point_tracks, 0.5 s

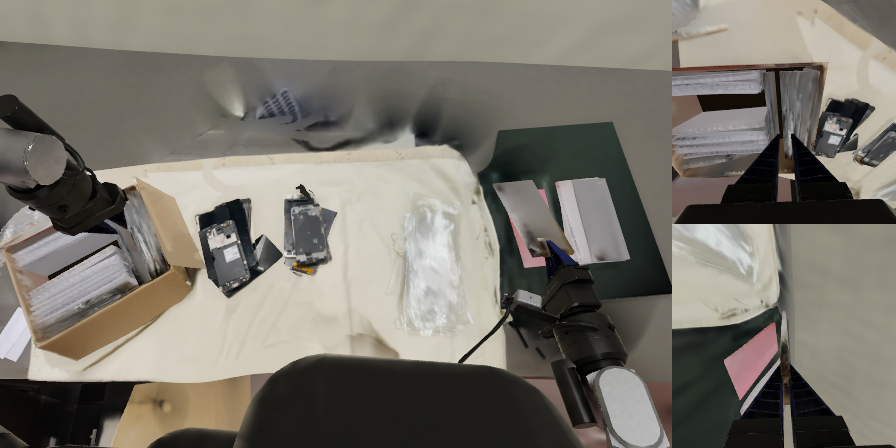R 410 43 790, -9 -76 64, 2 -64 -77, 9. L -424 7 795, 1 32 95, 85 -50 16, 19. Camera 871, 0 -33 -94
0: (577.0, 301.2, 0.713)
1: (544.7, 250.9, 0.801)
2: (551.0, 241.8, 0.779)
10: (81.2, 205.1, 0.681)
11: (127.8, 222.4, 0.798)
12: (109.2, 232.4, 0.792)

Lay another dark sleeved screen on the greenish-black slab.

0: (583.2, 301.7, 0.724)
1: (552.2, 250.4, 0.808)
2: (556.4, 244.3, 0.792)
10: (73.7, 208.2, 0.691)
11: (120.7, 225.0, 0.808)
12: (102.3, 234.9, 0.802)
